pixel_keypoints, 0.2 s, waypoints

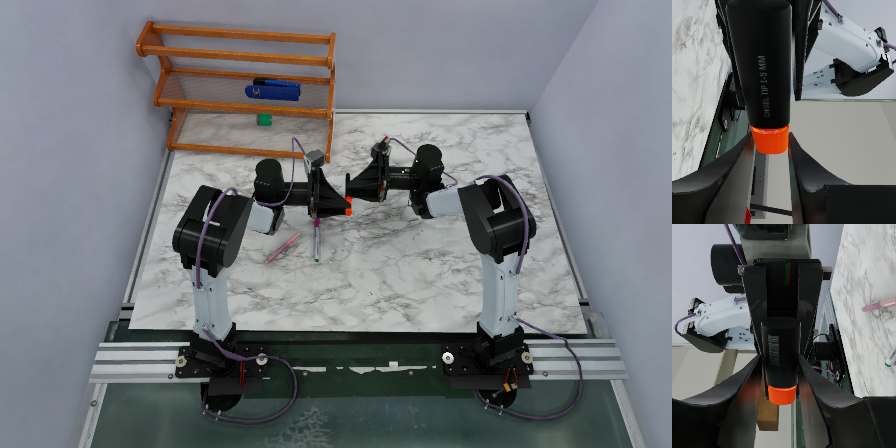R 35 -84 944, -100 -2 -1, -2 49 87, 25. L 23 -39 918, 100 1 1, 1 -51 -86, 24. Camera 941, 1 -49 -87

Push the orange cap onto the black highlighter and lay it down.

R562461495513466502513473478 L456460505506450528506456506
